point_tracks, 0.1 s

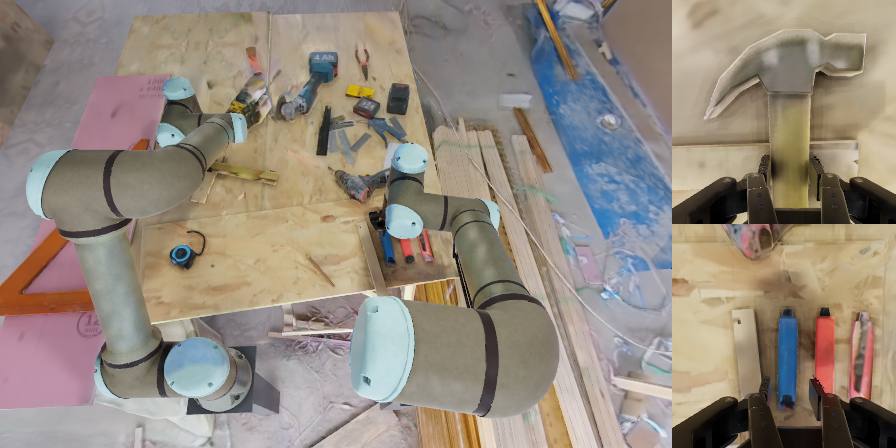R 155 18 1066, 0 50 87, 99 -11 7, 40. L -423 -203 1270, 0 50 87, 23 -84 48, 40. Camera 1036, 0 -49 -87
0: (397.1, 207.4, 0.962)
1: (380.5, 231.5, 1.064)
2: (401.4, 229.0, 1.068)
10: (199.4, 139.1, 1.166)
11: (213.9, 157.0, 1.285)
12: (206.8, 170.6, 1.256)

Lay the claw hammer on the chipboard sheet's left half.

0: (397.0, 207.5, 0.962)
1: (380.3, 231.6, 1.064)
2: (401.5, 229.1, 1.068)
10: (194.9, 129.1, 1.129)
11: (207.9, 152.9, 1.238)
12: (205.4, 157.6, 1.228)
